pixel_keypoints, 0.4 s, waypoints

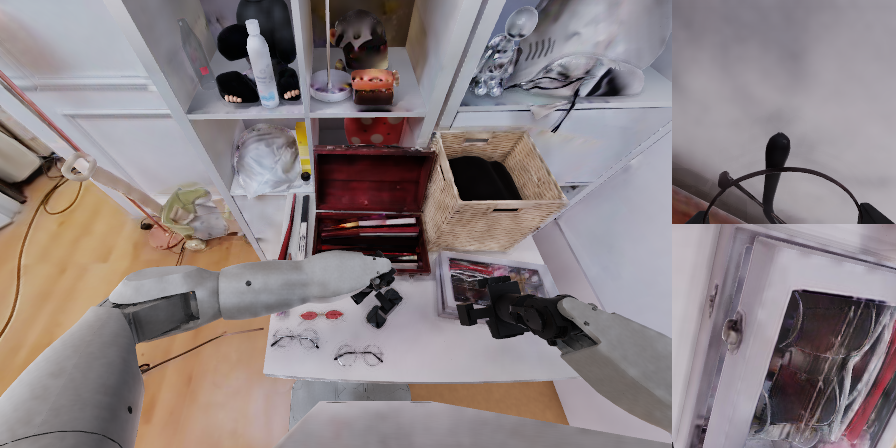R 363 194 619, 2 22 98, -14 -97 22, 80. L 63 187 753, -14 40 90, -75 55 -37, 52. Base. Head 0 58. Camera 804, 0 -53 -85

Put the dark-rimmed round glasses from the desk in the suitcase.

R682627500654649501643590499 L544544487525572491540552488 E500500
